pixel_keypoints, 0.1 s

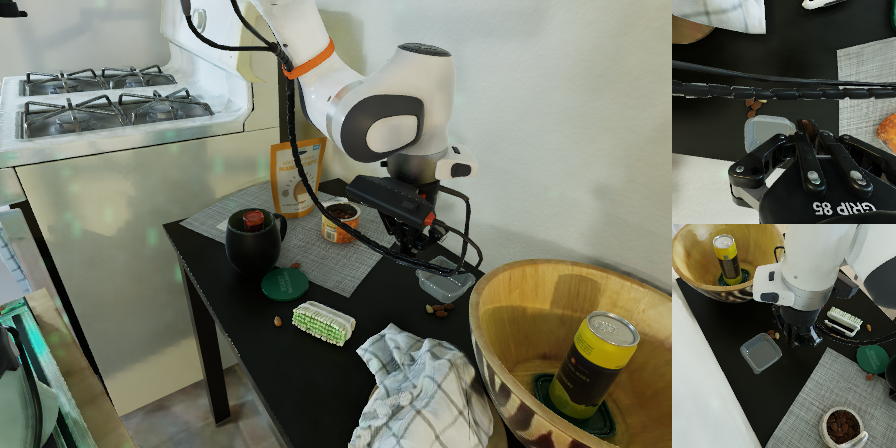R 129 52 702, 4 80 60, -71 -40 58, 12. Camera 502, 5 -84 -54

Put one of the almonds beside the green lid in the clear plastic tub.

R601466515598552517589544508
